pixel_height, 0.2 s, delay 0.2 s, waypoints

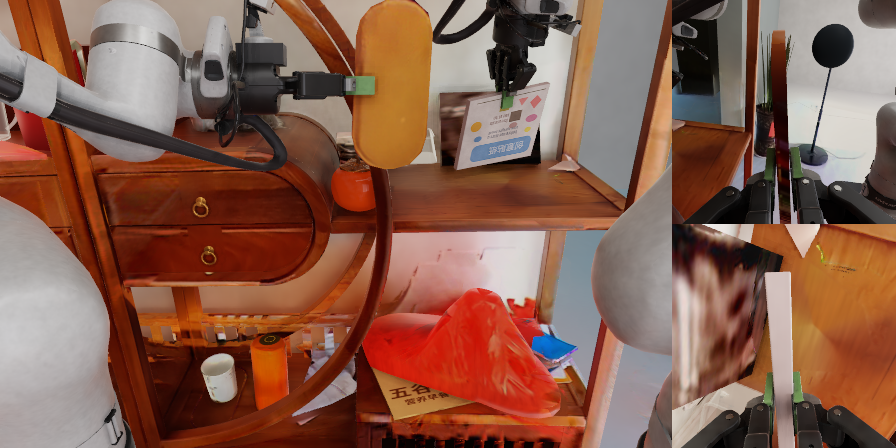R 326 177 987, 2 98 22, 26 21 -94, 12. L 33 93 667, 100 5 0, 1 -15 -99, 10. Camera 343, -2 40 92, 100 5 0

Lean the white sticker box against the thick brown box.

R502106149499530507489 L376082252517509494490
